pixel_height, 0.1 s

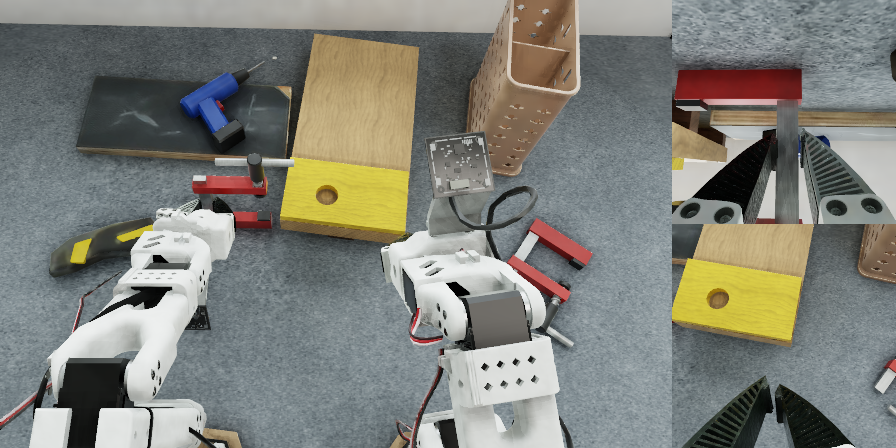R 101 400 176, -6 78 62, 99 -4 15, 0. L -119 512 251, 1 67 74, -100 1 0, 11. Camera 560, 5 91 42, 100 -5 0

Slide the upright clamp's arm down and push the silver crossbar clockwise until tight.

R431240148495500499500 L198209047500500500489
